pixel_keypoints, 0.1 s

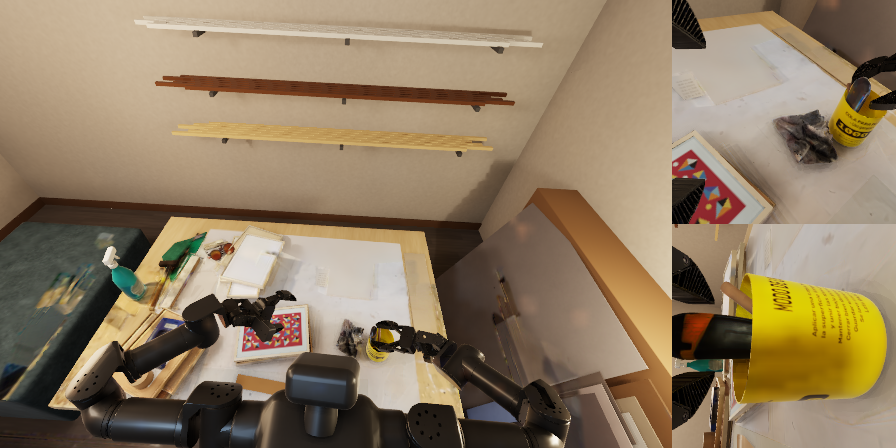R 157 429 1121, -83 5 55, -36 72 -60, 60. L -168 329 1069, 62 24 75, -42 90 7, 105. Camera 1241, 4 -70 -71

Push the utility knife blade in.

R569672500543647502536680497 L429631500449652500461611500
